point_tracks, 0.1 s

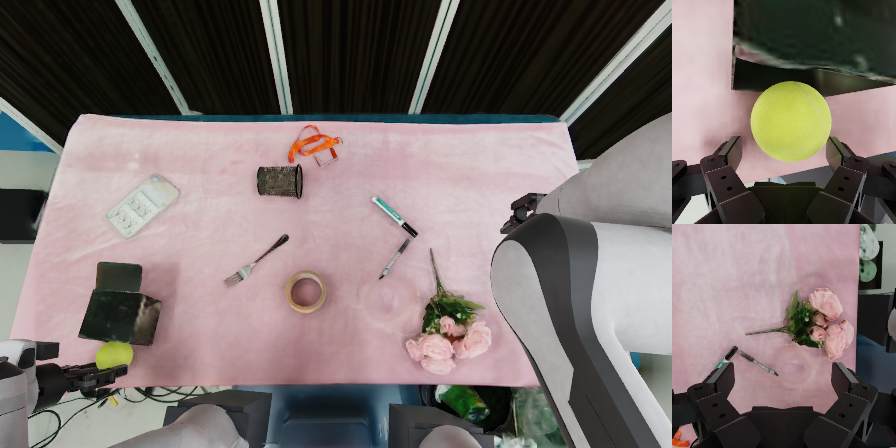R 264 54 549, -1 34 94, -9 94 -33, 85. L -474 302 753, 34 13 93, 94 -7 -34, 74. Camera 849, 0 -36 -93
0: (555.8, 235.6, 0.436)
1: (507.6, 227.2, 0.566)
2: (512.6, 294.5, 0.531)
10: (44.9, 385.8, 0.641)
11: (124.7, 370.6, 0.737)
12: (91.8, 367.7, 0.768)

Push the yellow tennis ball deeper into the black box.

10: (38.7, 402.6, 0.626)
11: (121.4, 383.9, 0.721)
12: (88.6, 380.2, 0.754)
